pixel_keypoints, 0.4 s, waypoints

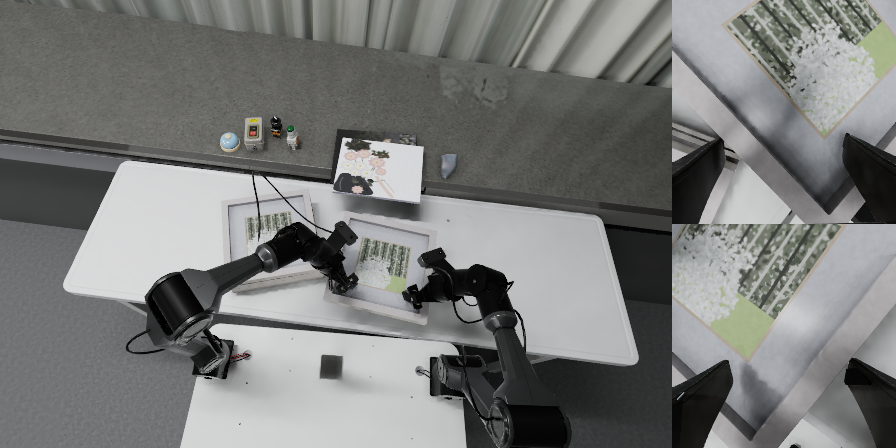R 213 163 902, -35 19 92, 89 -24 39, 87. L 12 116 916, 37 34 87, 57 65 -50, 98. Camera 1001, 2 -46 -89

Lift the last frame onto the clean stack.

R583579483536587481568565484 L462553484500589487475545484
